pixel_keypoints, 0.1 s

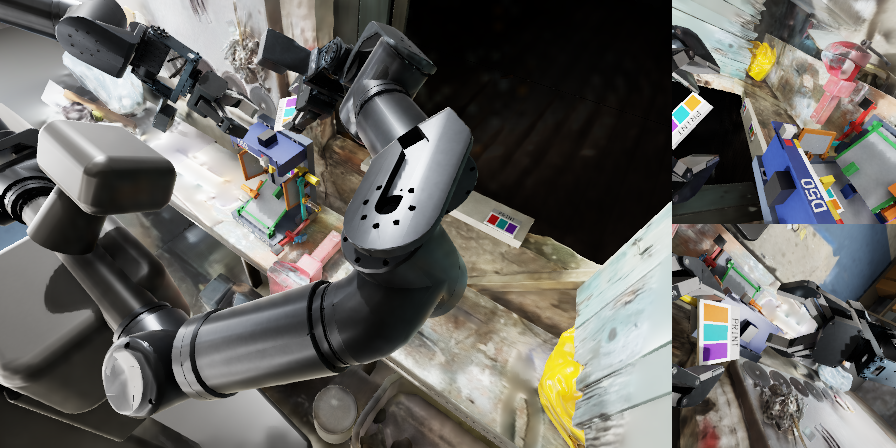R -85 -226 711, -55 4 83, 17 -97 15, 69. L -175 -208 747, 78 49 38, 5 -67 74, 83. Camera 824, 0 -64 -77

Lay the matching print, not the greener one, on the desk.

R489298500454355502460304498 L367281441428306459418365492
